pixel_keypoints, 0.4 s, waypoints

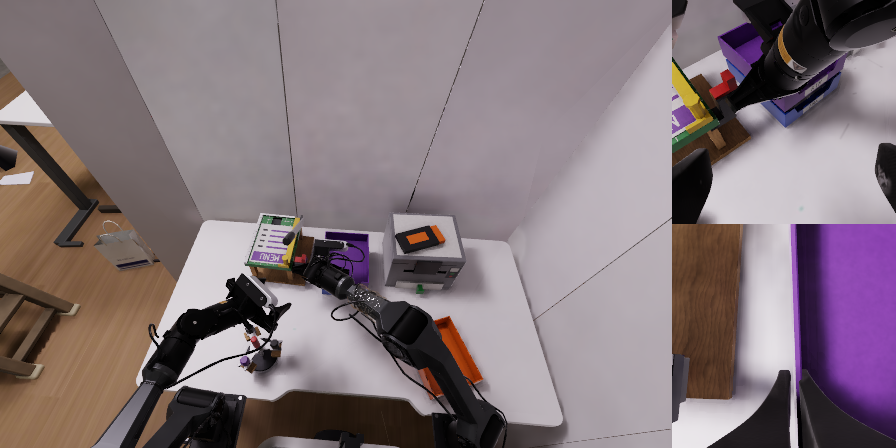R -43 146 1001, 1 14 99, 100 6 -1, 3. L -152 171 782, 57 -13 81, 72 55 -42, 90. Camera 972, 2 -62 -79

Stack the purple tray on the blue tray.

R484573507485571506489572506 L397630499454628497423581501
